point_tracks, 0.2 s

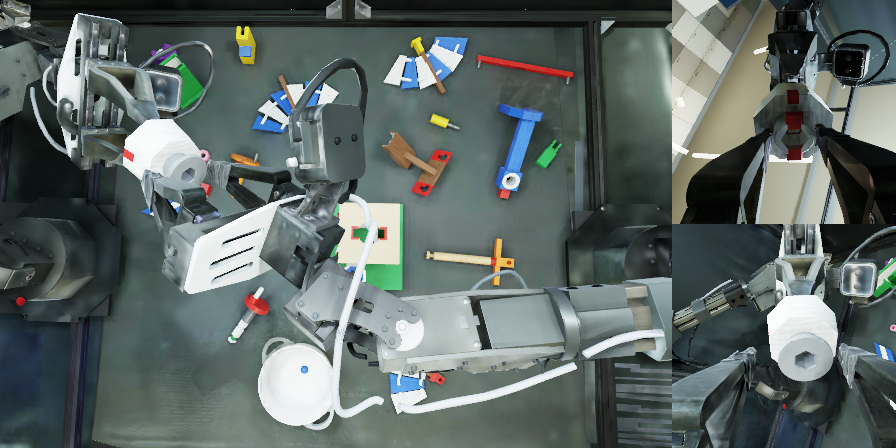R -126 -40 346, -76 -55 35, 54 -23 81, 56. L -174 -74 374, 76 54 -37, 35 -81 -47, 30. Camera 694, -2 -9 -100
0: (288.0, 258.8, 0.304)
1: (145.1, 183.1, 0.315)
2: (221.0, 171.1, 0.377)
10: (76.7, 87.6, 0.418)
11: (149.3, 117.3, 0.362)
12: (142.3, 166.5, 0.386)

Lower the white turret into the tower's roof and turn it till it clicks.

0: (284.5, 254.1, 0.311)
1: (146.2, 180.5, 0.324)
2: (220.4, 168.9, 0.384)
10: (76.7, 87.8, 0.418)
11: (147.2, 132.7, 0.369)
12: (144.4, 152.5, 0.379)
